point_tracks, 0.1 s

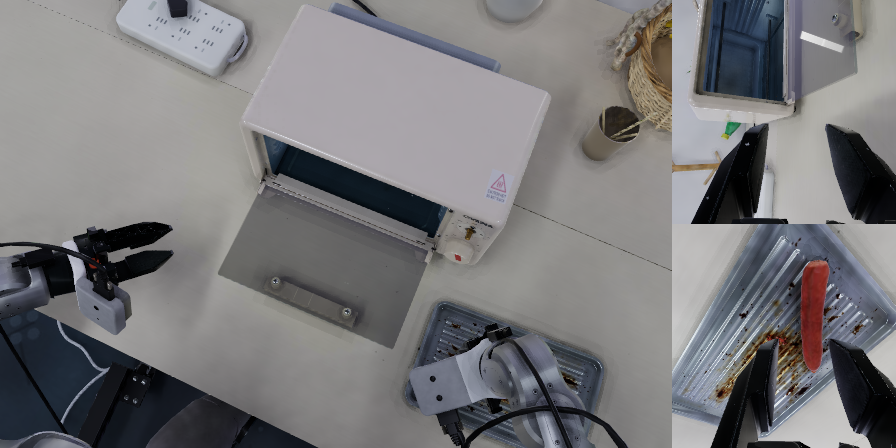R 162 170 766, -8 23 97, -31 -93 19, 35. L -201 22 757, 85 -27 46, -17 67 72, 40. Camera 822, 0 -32 -95
0: (508.2, 367.1, 0.650)
1: (482.2, 391.3, 0.761)
2: (465.8, 345.9, 0.772)
10: (54.9, 274.7, 0.702)
11: (163.3, 259.6, 0.779)
12: (162.4, 225.7, 0.736)

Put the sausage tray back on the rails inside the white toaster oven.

0: (527.4, 393.2, 0.639)
1: (481.4, 398.5, 0.755)
2: (470.6, 356.7, 0.757)
10: (54.9, 274.7, 0.702)
11: (163.3, 259.5, 0.779)
12: (162.4, 225.9, 0.736)
